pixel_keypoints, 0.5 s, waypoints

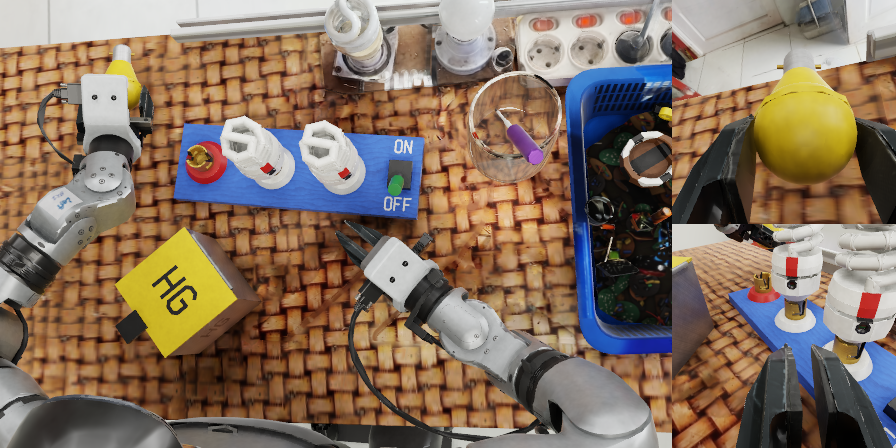R 14 10 775, -71 -57 41, 63 -78 1, 9. L -268 -164 867, -10 -77 63, 99 0 17, 52. Camera 853, -18 -15 -97

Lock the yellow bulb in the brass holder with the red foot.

R595613500505527500520501500 L260405497310310496262279483
